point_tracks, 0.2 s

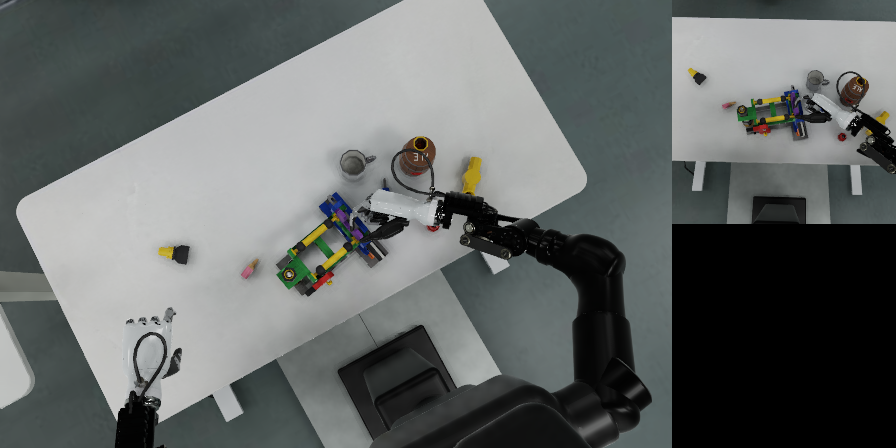R 43 24 1285, -76 63 -16, -65 -76 8, 22, tips -67 135 178, -67 173 195, -65 125 143, -84 131 131, -103 137 120. L -293 200 1125, 31 -11 94, -14 -99 -7, 62, tips 38 100 195, 39 191 208, 45 124 155, 66 127 146, 87 134 139. Camera 1395, 0 -11 -99
0: (398.9, 199.4, 1.305)
1: (363.1, 242.9, 1.283)
2: (350.0, 227.7, 1.287)
3: (-0.067, 0.135, 0.178)
4: (-0.067, 0.173, 0.195)
5: (-0.065, 0.125, 0.143)
6: (-0.084, 0.131, 0.131)
7: (-0.103, 0.137, 0.120)
10: (135.8, 353.3, 1.011)
11: (172.8, 311.2, 1.122)
12: (179.7, 354.5, 1.128)
13: (0.038, 0.100, 0.195)
14: (0.039, 0.191, 0.208)
15: (0.045, 0.124, 0.155)
16: (0.066, 0.127, 0.146)
17: (0.087, 0.134, 0.139)

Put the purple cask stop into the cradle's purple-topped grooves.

0: (398.7, 200.0, 1.308)
1: (359.6, 239.5, 1.287)
2: (353.4, 232.3, 1.289)
3: (-0.067, 0.134, 0.179)
4: (-0.067, 0.172, 0.195)
10: (135.8, 353.1, 1.011)
11: (172.7, 309.6, 1.121)
12: (179.9, 355.9, 1.128)
13: (0.038, 0.101, 0.195)
